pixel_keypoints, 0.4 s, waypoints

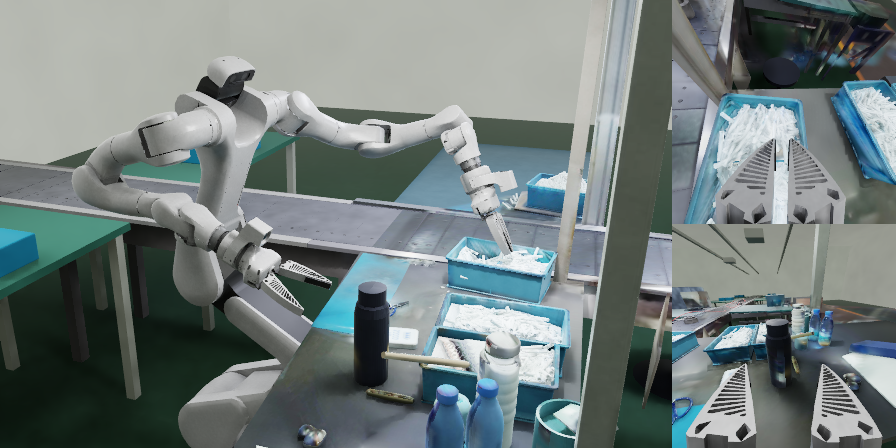R -49 159 1450, 84 48 -25, -44 35 -83, 119. L 473 69 1841, 38 92 -5, -47 15 -87, 22. Base. Camera 824, 0 -94 -34

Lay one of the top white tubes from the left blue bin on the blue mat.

R433568500 L663481493675543501678539496 B500500500
